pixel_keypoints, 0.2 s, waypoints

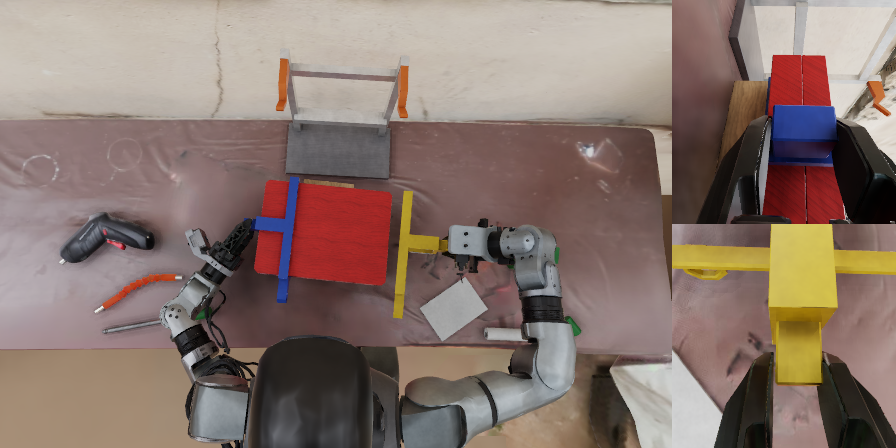R 222 45 770, -56 8 82, 10 -98 17, 20. L -175 2 790, 57 -81 16, 3 -17 -98, 32. Camera 860, 2 -17 -98

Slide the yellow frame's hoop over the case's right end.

R664528501608539502609524498 L378574500414500520416502480
